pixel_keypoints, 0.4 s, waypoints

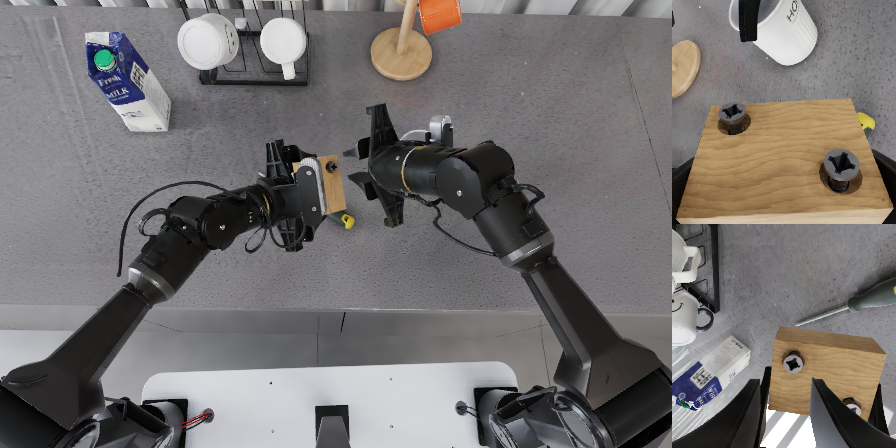R 32 -85 643, -53 -16 83, 19 93 31, 29. L -39 -55 697, 54 -25 81, 17 97 19, 88. Camera 789, 1 -33 -94

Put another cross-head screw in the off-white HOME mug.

R567418513509380506513434507 L422467491475463490469401488
